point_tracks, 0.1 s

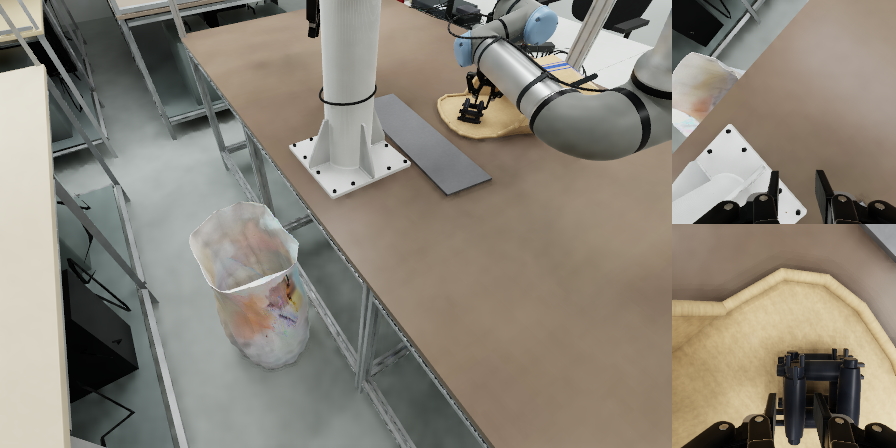R 465 -385 1083, 2 66 75, -92 -28 26, 33. L -65 -552 976, -19 78 60, 24 -56 80, 33. Camera 634, -2 -66 -75
0: (494.1, 65.8, 0.992)
1: (490.1, 105.2, 1.076)
2: (472.9, 102.1, 1.090)
10: (320.5, -17.7, 0.904)
11: (316.2, 31.5, 0.997)
12: (310.9, 33.4, 0.955)

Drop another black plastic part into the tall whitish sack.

0: (493.7, 67.1, 0.993)
1: (484.4, 105.4, 1.081)
2: (477.9, 104.2, 1.086)
10: (320.4, -17.7, 0.904)
11: (316.2, 31.5, 0.997)
12: (310.9, 33.4, 0.955)
